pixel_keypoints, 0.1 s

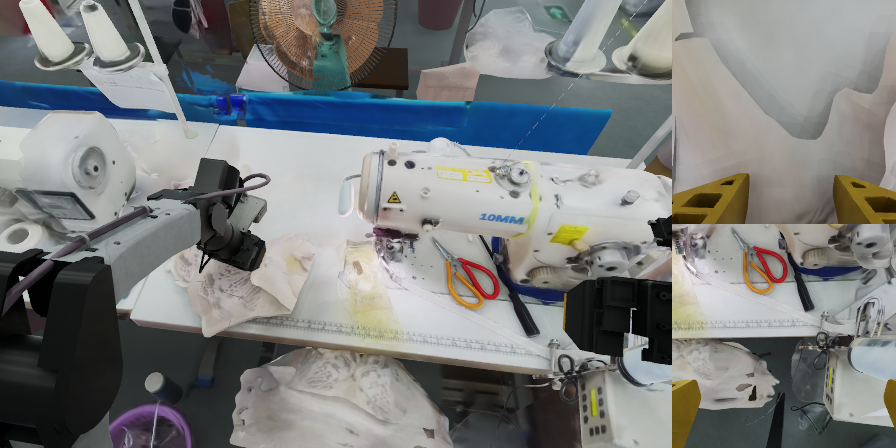R 288 91 366, 7 12 99, 99 10 -8, 94. L -181 55 736, 7 29 95, 94 31 -16, 42. Camera 670, 0 -59 -80

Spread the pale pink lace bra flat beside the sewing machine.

R894675500 L381511525418546519388527521
